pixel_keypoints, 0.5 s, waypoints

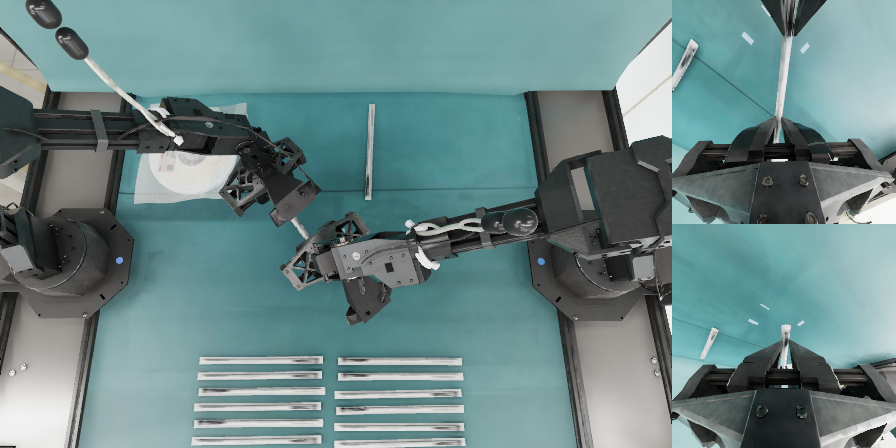R -39 40 758, -26 -2 97, -77 61 -20, 7. L -114 -57 787, 9 35 93, -74 65 -17, 7. Camera 796, -1 -29 -96

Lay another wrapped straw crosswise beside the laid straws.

R498653462474639460472657459 L381605419404630432408612434
